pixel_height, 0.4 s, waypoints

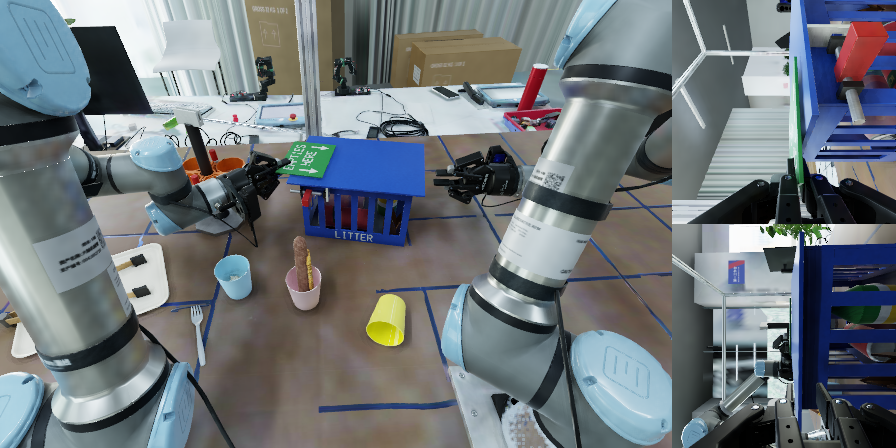R 232 462 649, -100 0 9, 0 100 0, 26. L -133 453 704, 76 0 65, 0 100 0, 4. Camera 651, -1 68 73, 100 2 0

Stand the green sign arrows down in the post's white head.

R438178188500500500499 L276135290504518520496
